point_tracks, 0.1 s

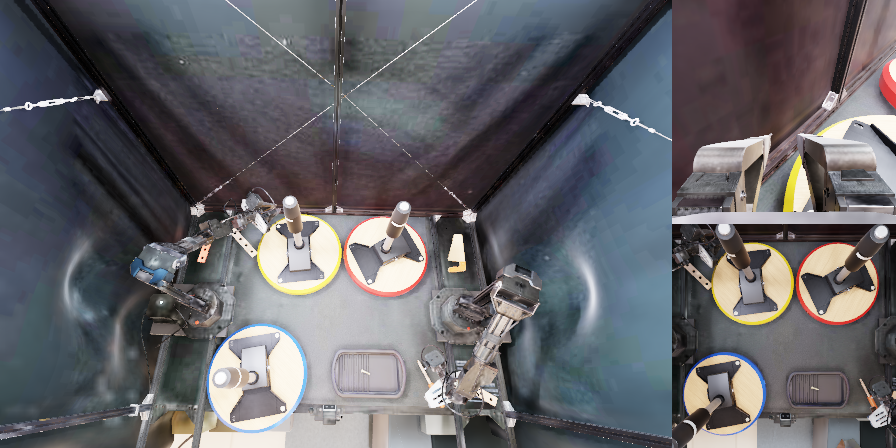R 340 555 1054, -5 49 87, -90 36 -25, 35. L -234 -62 1247, 68 -35 64, 65 69 -32, 19. Camera 1240, 2 -43 -90
0: (451.9, 390.4, 0.950)
1: (445.4, 387.6, 1.061)
2: (431.7, 395.8, 1.047)
10: (250.1, 218.7, 1.171)
11: (279.3, 211.6, 1.241)
12: (273.4, 204.9, 1.254)

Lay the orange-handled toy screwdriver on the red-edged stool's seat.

0: (451.8, 390.3, 0.952)
1: (445.6, 387.4, 1.063)
2: (431.5, 395.6, 1.049)
10: (250.0, 218.8, 1.171)
11: (279.3, 211.7, 1.241)
12: (273.4, 205.0, 1.254)
